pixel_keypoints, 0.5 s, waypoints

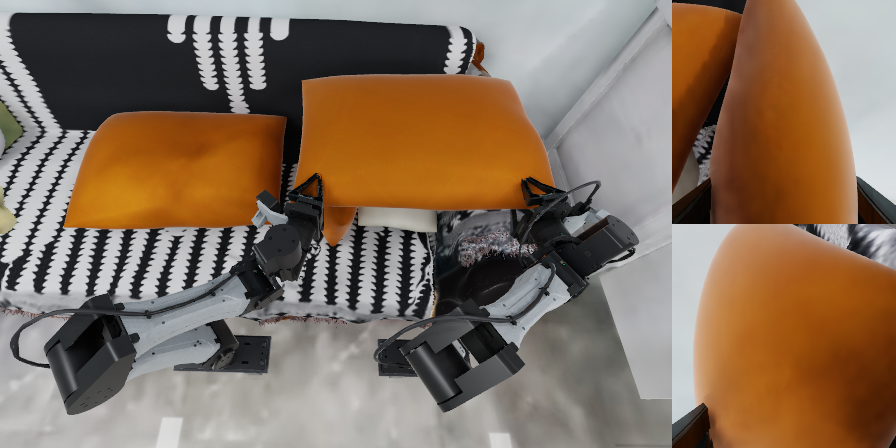R 377 -62 700, -14 -78 61, 9 61 79, 68. L -40 -72 707, 29 -84 45, 1 -47 -88, 63. Camera 849, 2 -46 -89

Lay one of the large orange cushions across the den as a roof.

R708532520680450539671474497 L463526520477444559478464507
